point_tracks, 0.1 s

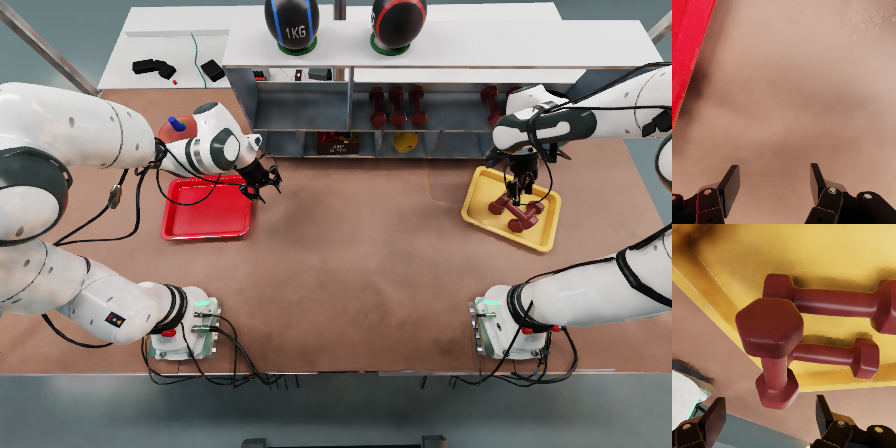R 632 -84 876, 33 80 49, 77 -53 35, 77. L -233 -101 931, 28 53 80, 83 -56 7, 63. Camera 935, -1 -35 -94
0: (523.4, 166.9, 0.817)
1: (515.0, 206.5, 0.859)
2: (529.8, 192.2, 0.893)
10: (253.5, 173.2, 0.835)
11: (281.1, 189.7, 0.934)
12: (261.7, 202.2, 0.928)

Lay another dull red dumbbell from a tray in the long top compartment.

0: (522.3, 169.1, 0.823)
1: (514.2, 208.3, 0.865)
2: (528.8, 194.1, 0.899)
10: (253.5, 173.1, 0.835)
11: (281.1, 189.7, 0.934)
12: (261.7, 202.2, 0.928)
